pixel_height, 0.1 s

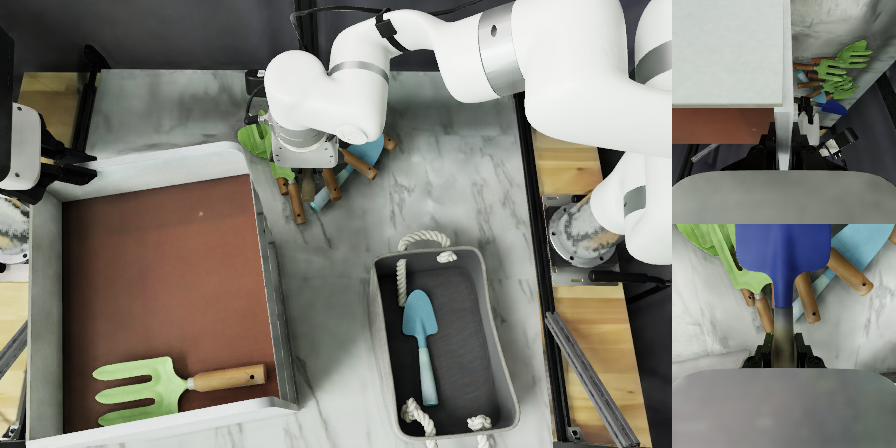R -49 855 406, 0 100 4, 100 0 -2, 19. L -315 612 295, 63 77 11, -17 0 99, 11. Camera 1007, 0 94 34, 100 0 0

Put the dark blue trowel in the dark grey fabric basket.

R339187164497494500481 L082169395500500500489
